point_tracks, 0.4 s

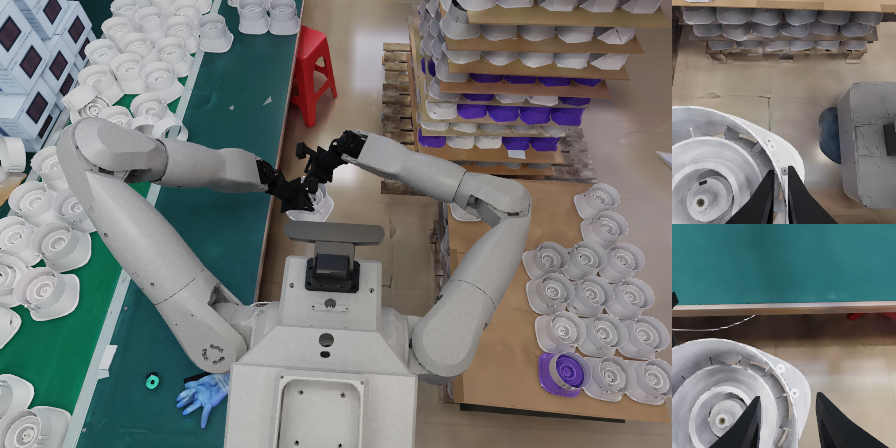R -91 -152 1293, -66 33 68, 7 -87 49, 35. L -78 -50 1256, 63 41 66, -6 87 -49, 8. Camera 1496, 1 -49 -87
0: (331.9, 159.5, 1.211)
1: (306.6, 183.1, 1.279)
2: (308.3, 169.2, 1.306)
10: (282.9, 189.7, 1.177)
11: (310.2, 211.8, 1.249)
12: (311.1, 204.0, 1.263)

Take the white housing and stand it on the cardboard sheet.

0: (330.9, 162.1, 1.223)
1: (305.9, 185.5, 1.291)
2: (307.7, 171.5, 1.318)
10: (282.9, 189.8, 1.177)
11: (310.3, 210.7, 1.251)
12: (311.0, 205.2, 1.261)
